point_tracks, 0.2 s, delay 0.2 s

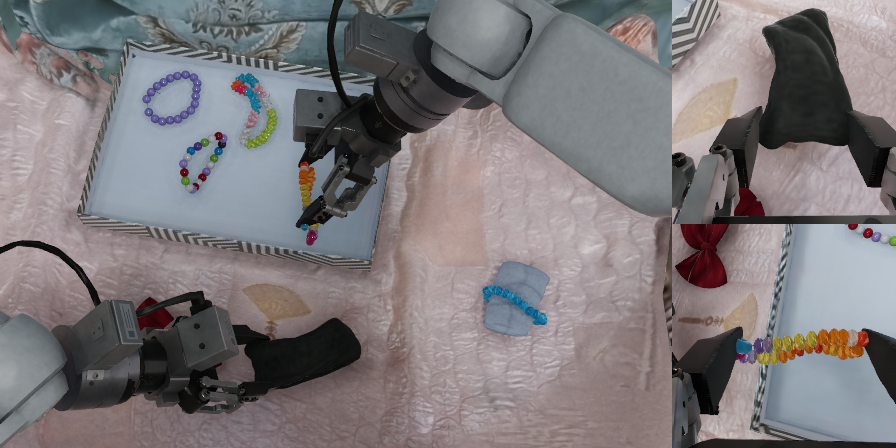R -35 -32 1058, -55 46 70, 1 -83 55, 76. L -71 144 1039, 72 8 69, 31 86 -41, 52. Camera 1062, 0 -38 -92
0: (367.7, 134.3, 0.974)
1: (301.4, 231.6, 1.031)
2: (304.0, 157.2, 1.084)
10: (171.6, 364.6, 0.956)
11: (277.6, 394.7, 1.024)
12: (258.3, 331.0, 1.054)

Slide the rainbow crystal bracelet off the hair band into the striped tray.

0: (328.0, 106.8, 0.983)
1: (274.7, 181.8, 1.066)
2: (280.3, 137.4, 1.092)
10: (173.3, 368.9, 0.970)
11: (272.4, 379.9, 1.046)
12: (264.1, 351.4, 1.059)
